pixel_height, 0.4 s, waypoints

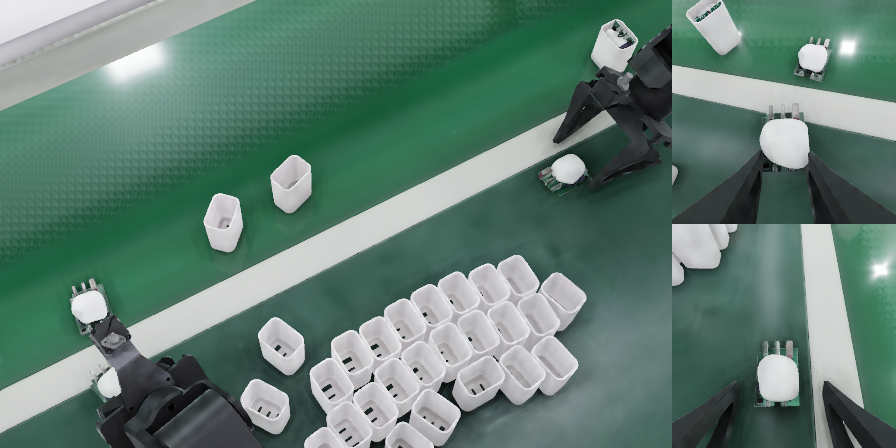R 276 892 547, -63 70 -34, -48 0 88, 64. L -197 864 261, -53 73 43, 71 12 69, 33. Camera 915, 0 89 46, 100 0 0

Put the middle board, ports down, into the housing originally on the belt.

R583163017500500498499 L154327094463554535489
